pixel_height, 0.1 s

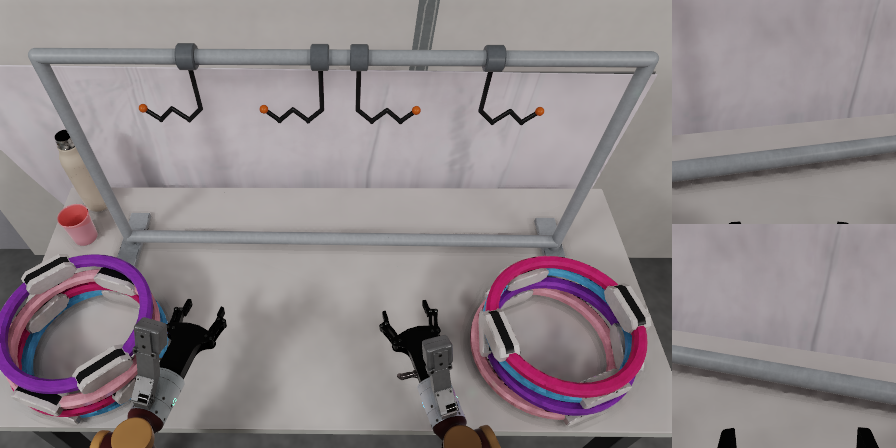R 120 906 502, -26 2 97, 96 -6 26, 70. L -247 880 492, 25 13 96, 97 1 -26, 56. Camera 1008, -1 79 62, 100 1 0

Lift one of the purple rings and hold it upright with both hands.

L171303173492520510499
